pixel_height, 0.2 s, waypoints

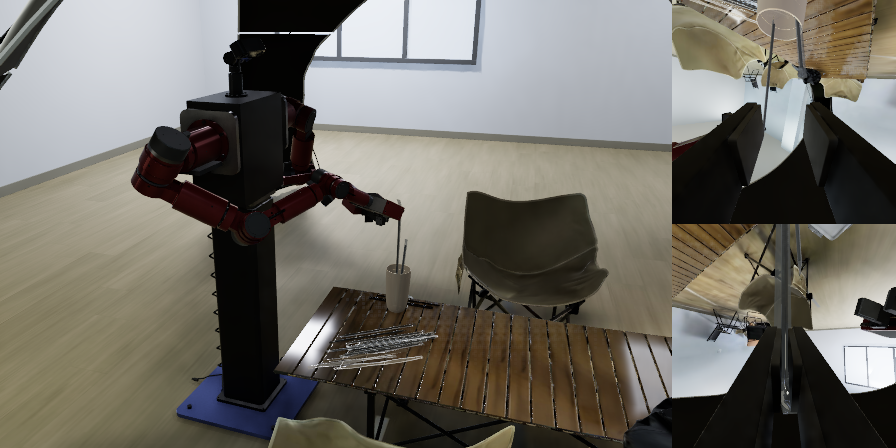R 194 625 1804, 66 48 58, -66 1 75, 4. L 158 690 1957, 49 21 -85, 84 16 52, 31. Camera 976, 0 34 94, 100 0 0

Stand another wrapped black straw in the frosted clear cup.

R396231294498500503499 L381217286500500500499
